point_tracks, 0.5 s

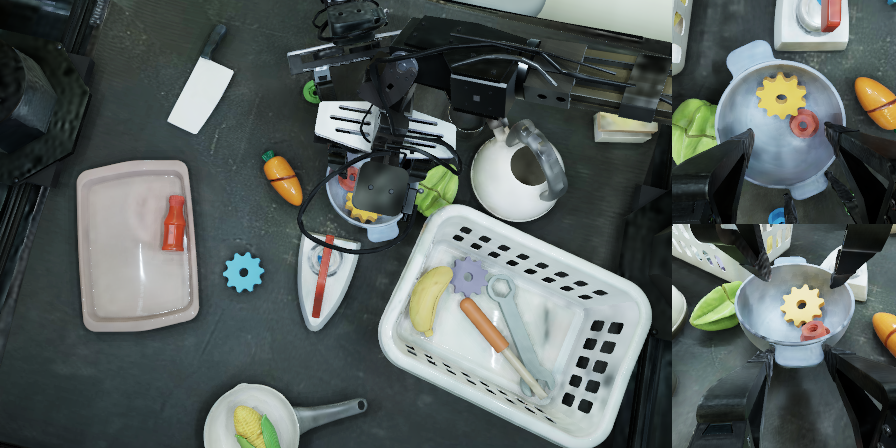R 32 -126 729, 19 96 22, -98 21 -4, 39. L 43 -59 693, -13 46 88, -98 -17 -6, 56. Camera 753, 1 -16 -99
0: (343.1, 31.2, 0.704)
1: (382.9, 122.1, 0.731)
2: (338.5, 131.2, 0.728)
10: (392.5, 113.8, 0.587)
11: (340.6, 170.3, 0.690)
12: (400.9, 181.1, 0.695)

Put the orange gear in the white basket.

0: (343.3, 31.2, 0.703)
1: (380.6, 122.6, 0.730)
2: (340.8, 130.7, 0.728)
10: (390.4, 128.4, 0.604)
11: (339.4, 182.5, 0.706)
12: (401.9, 191.7, 0.711)
